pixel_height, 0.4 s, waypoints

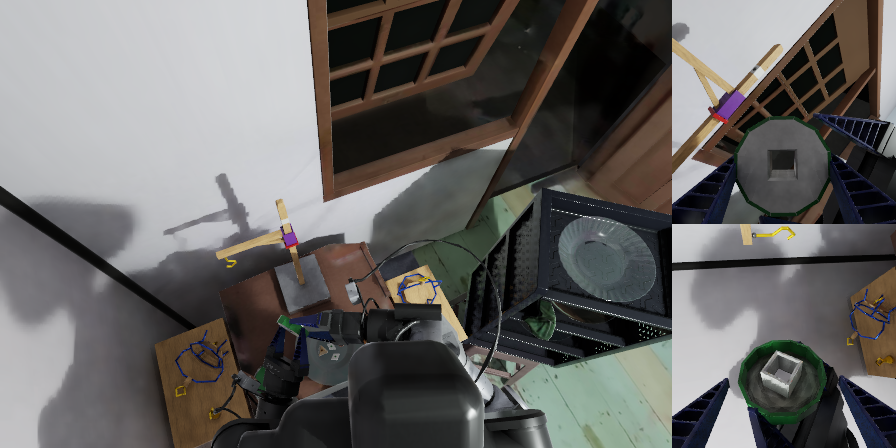R -96 924 209, -97 21 15, 20 98 -7, 99. L -114 924 208, 15 -41 90, 63 -66 -40, 76. Camera 1342, -1 89 46, 100 1 0

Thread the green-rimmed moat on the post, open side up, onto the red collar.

R296326417500499501499 L292327418500500500459
